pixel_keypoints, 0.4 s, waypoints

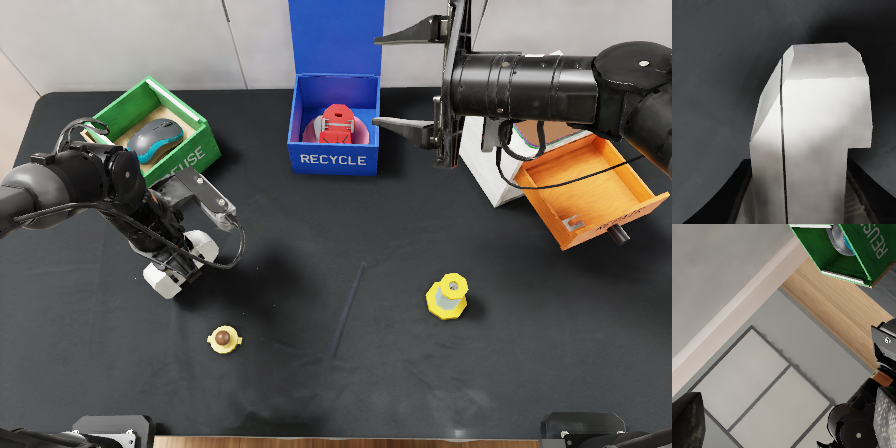R 55 -150 524, -85 -18 49, -1 95 32, 75. L -229 45 707, 6 45 89, 71 61 -35, 31. Camera 718, -3 -44 -90

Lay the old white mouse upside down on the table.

R665296500553215499549360501 L305458499376517488356507491
